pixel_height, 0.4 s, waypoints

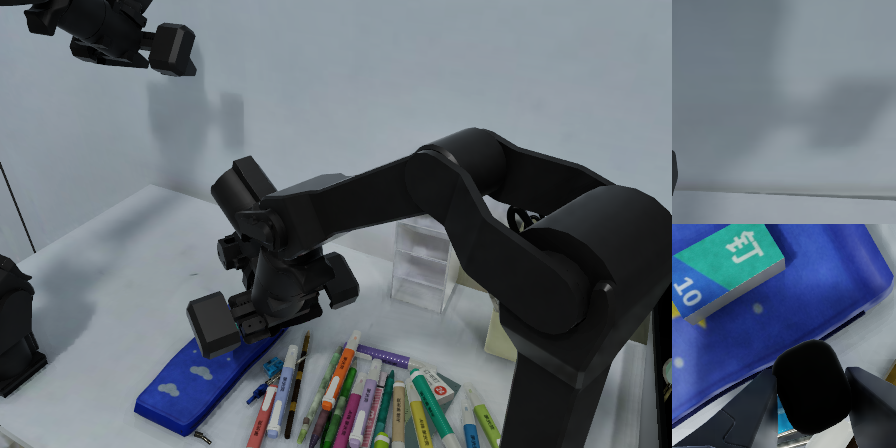R -81 468 472, -21 90 38, 87 0 49, 20. L -249 247 777, 36 63 69, 89 -2 -45, 86. Camera 536, 0 56 83, 100 0 0

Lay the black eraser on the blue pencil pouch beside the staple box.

R193348065501461501494 L166066290500500500500
